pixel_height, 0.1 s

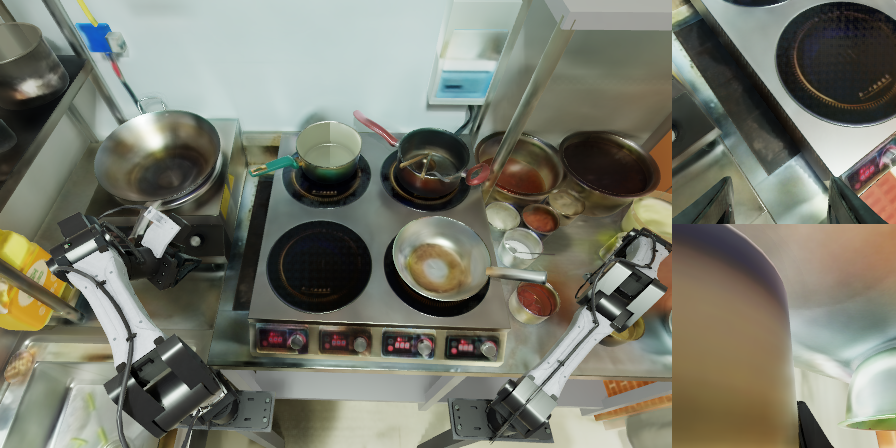R 793 982 388, 35 81 -47, 79 2 61, 10. L -311 676 389, 44 71 55, 79 -1 -61, 47. Camera 1083, -1 82 57, 100 1 0

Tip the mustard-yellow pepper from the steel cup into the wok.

R632311103500500500490 L187256407500500500499
